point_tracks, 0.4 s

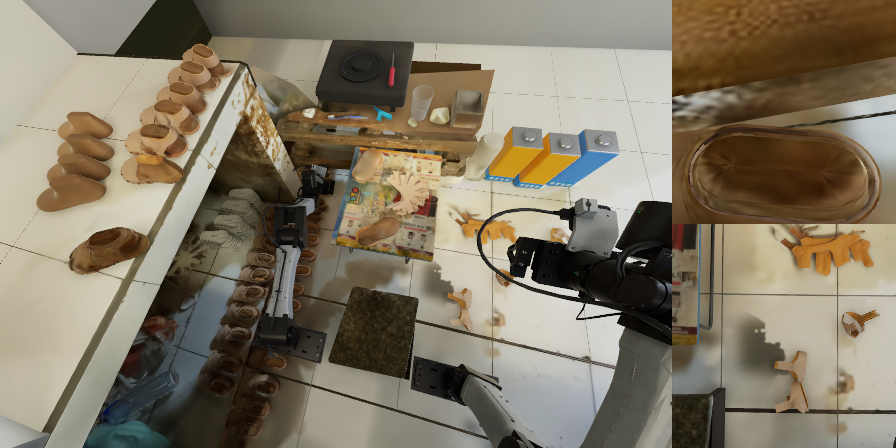R 377 59 452, 20 -9 98, 97 17 -18, 98. L -63 -213 1160, 24 -55 80, 96 26 -11, 97. Camera 1036, -11 -37 -92
0: (596.8, 276.2, 0.335)
1: (506.9, 250.5, 0.462)
2: (579.2, 262.8, 0.441)
10: (314.8, 189.9, 1.064)
11: (334.6, 181.5, 1.154)
12: (310.9, 175.6, 1.166)

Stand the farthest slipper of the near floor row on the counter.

0: (596.8, 276.3, 0.335)
1: (506.9, 250.5, 0.462)
2: (579.3, 262.8, 0.441)
10: (315.9, 188.3, 1.074)
11: (335.3, 179.9, 1.164)
12: (311.4, 173.7, 1.174)
